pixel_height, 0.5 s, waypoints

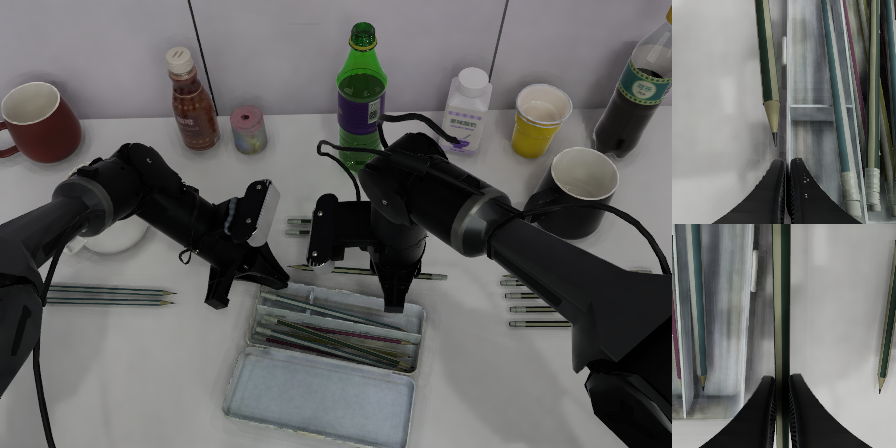R 57 648 357, 2 99 11, 9 -12 99, 6. L -81 684 367, 65 75 -15, -20 -2 -98, 2. Camera 713, -1 84 55, 100 1 0

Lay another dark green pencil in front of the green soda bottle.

R382233045509491499494 L277279028500500500498
